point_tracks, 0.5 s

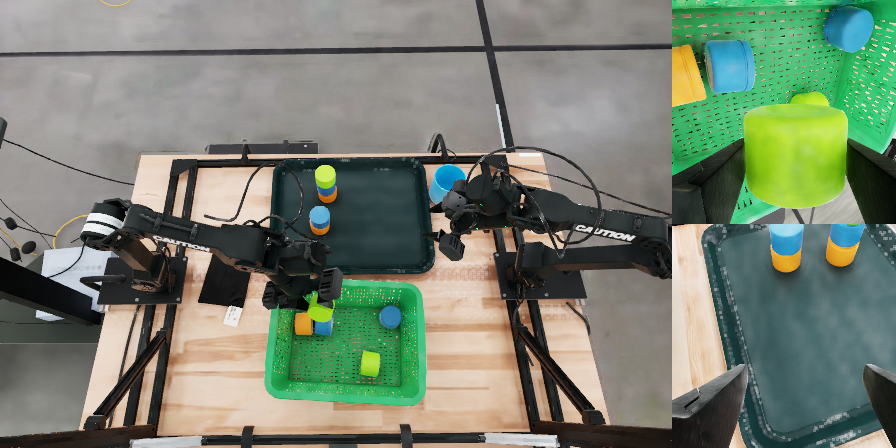R 218 -3 928, -68 9 73, 31 -86 40, 62. L -37 178 866, 47 61 63, 87 -22 -44, 51. Camera 1036, -1 -42 -91
0: (479.0, 217.4, 0.840)
1: (426.5, 238.3, 0.912)
2: (434.2, 207.9, 0.944)
10: (288.5, 277.3, 0.790)
11: (333.3, 304.5, 0.851)
12: (305.3, 308.7, 0.882)

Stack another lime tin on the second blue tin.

0: (479.0, 217.3, 0.840)
1: (426.4, 238.4, 0.911)
2: (434.2, 207.7, 0.944)
10: (291.2, 221.5, 0.863)
11: (334.9, 238.1, 0.934)
12: (319.4, 257.9, 0.933)
